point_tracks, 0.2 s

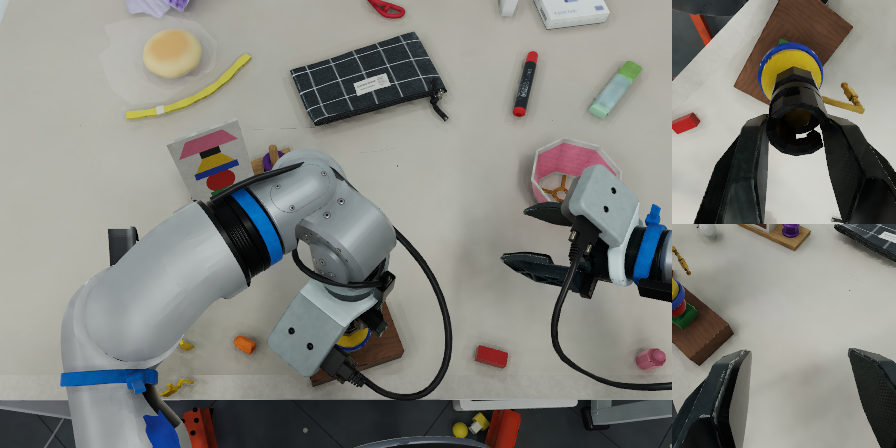R 193 13 549, -71 -13 70, 51 -78 37, 59. L 15 86 541, 3 44 90, -77 -56 30, 28. Camera 671, 0 -44 -90
0: (654.2, 256.0, 0.466)
1: (508.6, 267.2, 0.535)
2: (537.4, 207.1, 0.564)
10: (350.5, 266.0, 0.433)
11: (332.7, 294.9, 0.548)
12: (369.9, 323.9, 0.534)

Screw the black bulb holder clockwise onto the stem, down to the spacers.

0: (654.4, 255.9, 0.466)
1: (508.7, 267.3, 0.535)
2: (537.5, 207.0, 0.564)
10: (350.6, 266.0, 0.433)
11: (326.5, 290.1, 0.550)
12: (375.0, 327.4, 0.532)
